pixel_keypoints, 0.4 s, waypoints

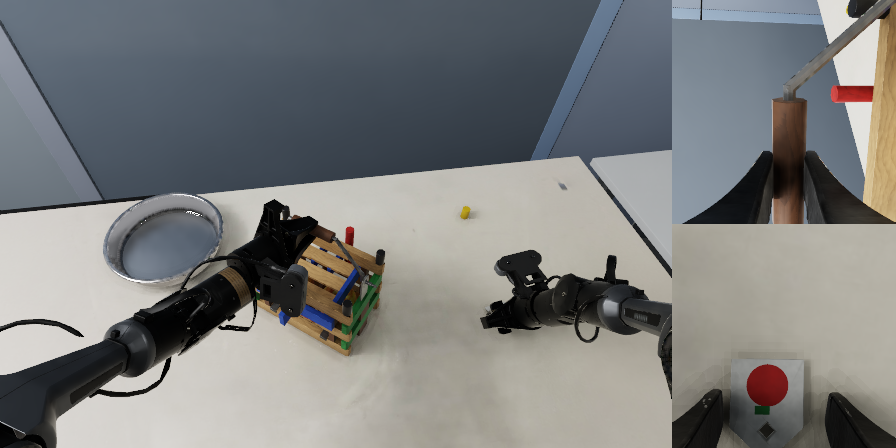R 319 168 820, -12 29 95, 96 -21 19, 56. L -43 9 667, 65 -43 63, -10 77 63, 18. Camera 746, 0 -65 -76

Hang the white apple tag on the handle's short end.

R703621506649638505682624505 L411567500471518494473500507
